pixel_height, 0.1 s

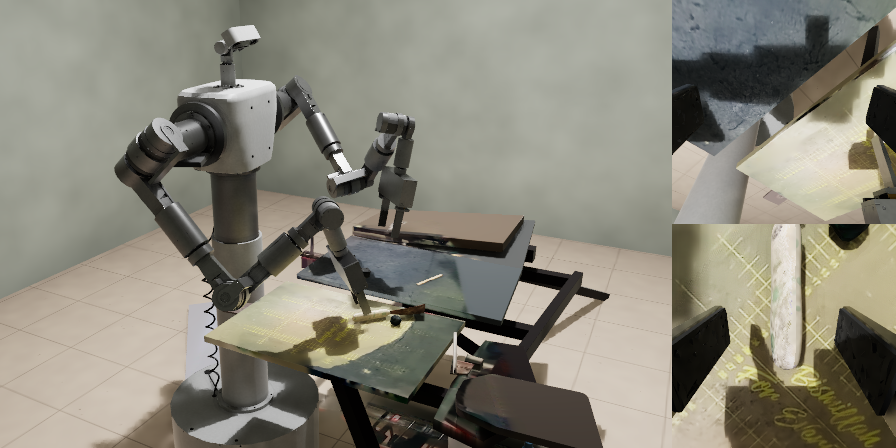R 72 825 1605, 33 94 10, 29 0 -96, 61. L 161 687 1846, -16 98 -6, 31 -1 -95, 94. Camera 876, 0 34 94, 100 0 0

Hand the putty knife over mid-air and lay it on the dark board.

R362308039500499500499 L389228189500500500500
